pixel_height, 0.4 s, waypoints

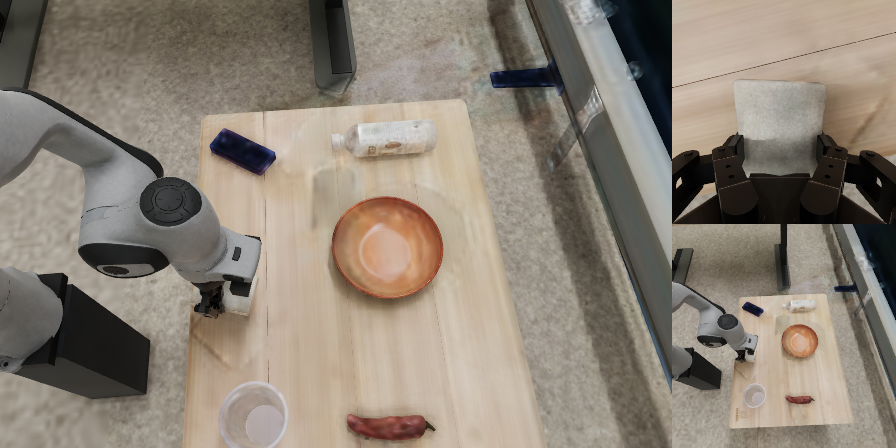R -210 870 303, -1 100 0, -16 0 -99, 57. Camera 931, -1 89 45, 100 1 0

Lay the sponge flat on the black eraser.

R227208079499518500460
